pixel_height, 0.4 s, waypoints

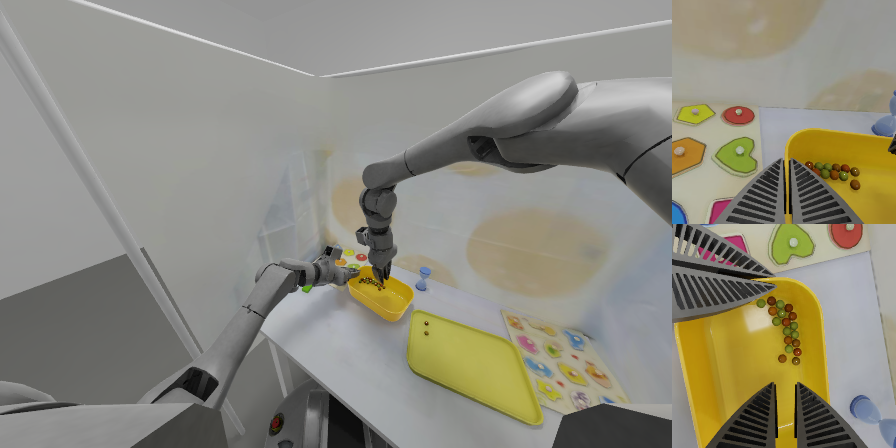R 177 504 528, 20 97 14, 74 -24 63, 19. L 88 539 604, 66 49 57, 71 -17 -68, 4. Base. Camera 592, 0 46 89, 100 0 0

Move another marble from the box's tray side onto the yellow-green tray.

R380287026501500501499 L357272054500500500496
